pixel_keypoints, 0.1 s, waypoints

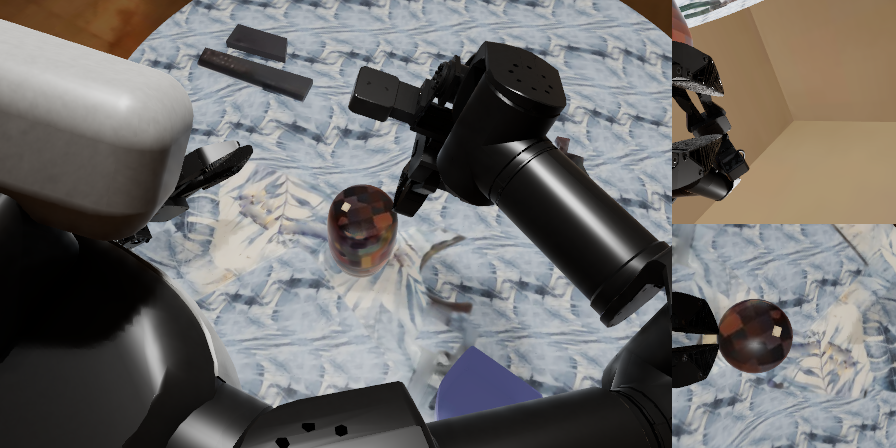R 87 -28 936, -27 42 87, 22 -85 48, 8. L -130 -100 916, 86 -45 -24, -28 -2 -96, 40. Camera 967, 0 -50 -87

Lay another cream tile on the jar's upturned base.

R572363498538443500541424496 L333451500394385498414394503
